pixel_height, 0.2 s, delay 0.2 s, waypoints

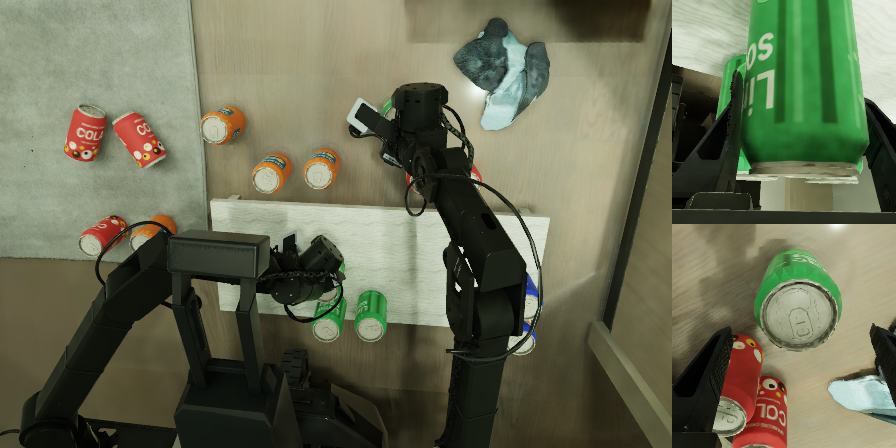R 16 871 -147, -15 98 9, 50 -1 87, 87. L -117 852 -471, 24 87 -44, 87 1 49, 66. Camera 1014, -11 92 -37, 99 11 0

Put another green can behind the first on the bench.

R400122127500500500501 L327284163500500500523
